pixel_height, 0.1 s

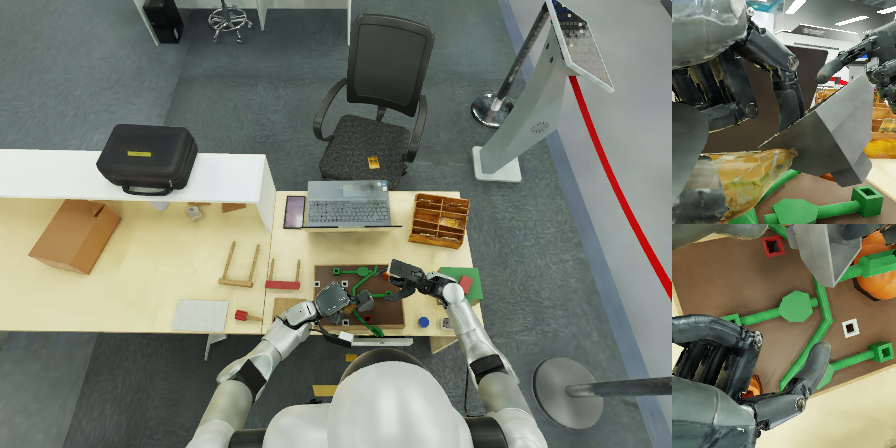R 142 1087 337, -80 47 -38, -30 23 93, 73, tips 23 93 133, 19 172 136, 2 107 74, -20 110 78, -39 109 74. L 63 1139 295, 69 70 17, -47 62 -63, 3, tips 56 -120 108, 54 -131 125, 28 -105 68, 7 -114 72, -12 -119 68. Camera 1291, -1 89 46, 100 1 0

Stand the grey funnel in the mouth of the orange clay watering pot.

R384289188498498496504t500501500i500499500m500500500 L363303147508501509497t500500500
